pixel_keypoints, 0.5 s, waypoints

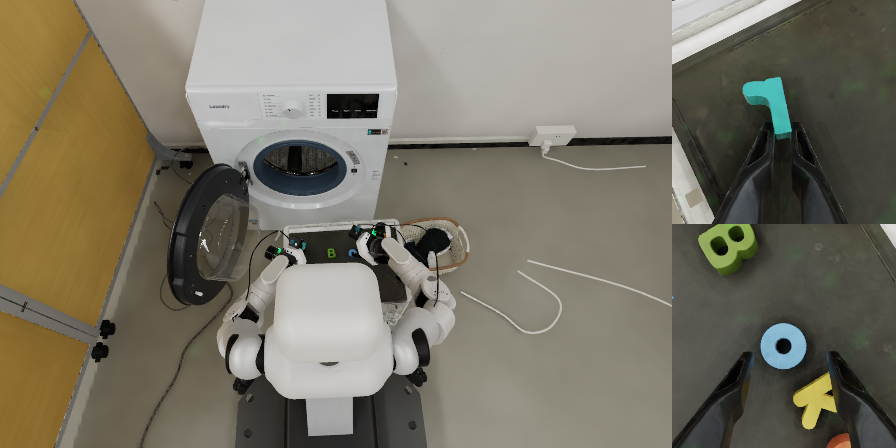R 67 82 1205, -54 15 83, 43 -80 42, 35. L -109 86 1217, 36 -35 86, 89 41 -21, 7. Camera 1608, 1 -46 -89

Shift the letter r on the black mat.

R545533500518547502523530498 L448566506469544506464539504
